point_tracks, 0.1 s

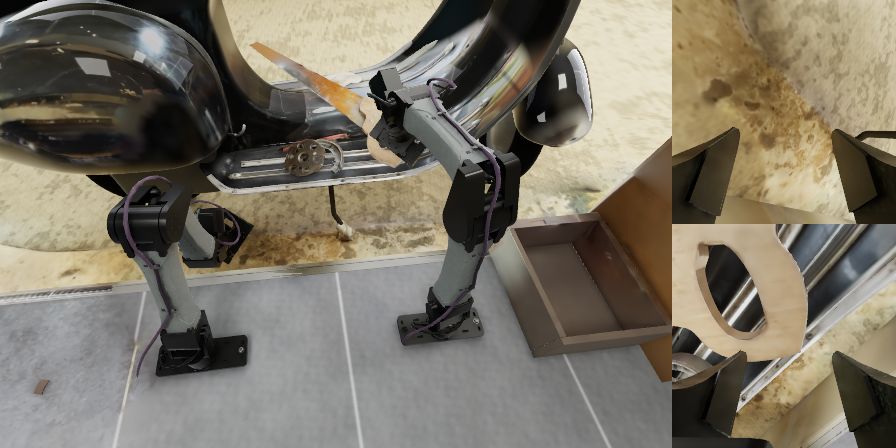R 161 -193 858, 33 -2 94, 73 64 -24, 83. L -295 41 1019, -6 -22 97, 57 -81 -15, 87. Camera 1023, 0 -55 -83
0: (389.5, 140.2, 0.745)
1: (382.4, 139.2, 0.871)
2: (412.8, 162.1, 0.846)
10: (231.9, 248.6, 0.902)
11: (250.6, 223.4, 1.011)
12: (232.4, 250.8, 1.027)

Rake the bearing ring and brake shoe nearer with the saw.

0: (389.5, 140.3, 0.745)
1: (382.5, 139.2, 0.871)
2: (412.7, 162.0, 0.846)
10: (236.4, 244.7, 0.915)
11: (252.9, 219.3, 1.022)
12: (236.3, 247.3, 1.039)
